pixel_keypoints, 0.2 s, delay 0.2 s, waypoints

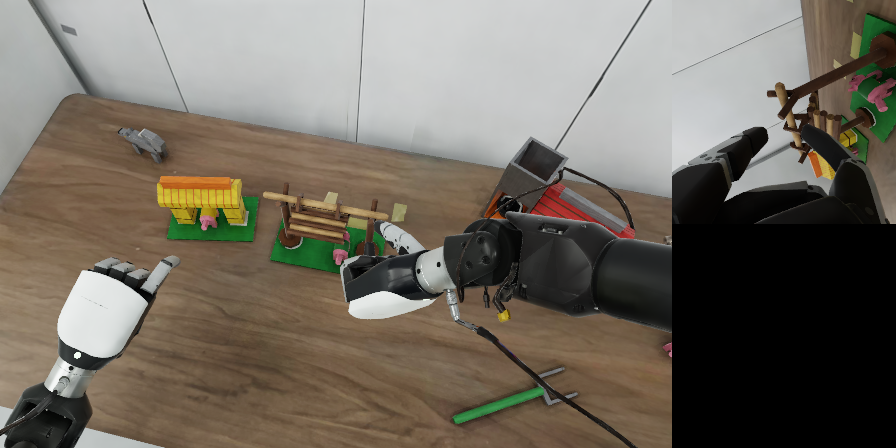R 54 19 683, -33 -70 64, -30 72 63, 27, tips -8 131 178, -6 180 173, -12 129 110, -34 125 105, -51 127 109. L -246 75 697, 26 -23 94, 65 -67 -35, 45, tips 55 123 171, 51 189 164, 41 132 105, 62 129 97, 78 128 96. Camera 764, 0 -48 -88

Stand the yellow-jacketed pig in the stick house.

R576650477564518482539554482t500501500i500499500 L302610561359544558329571548t500500500i500500500m500500500r500500500l500500500
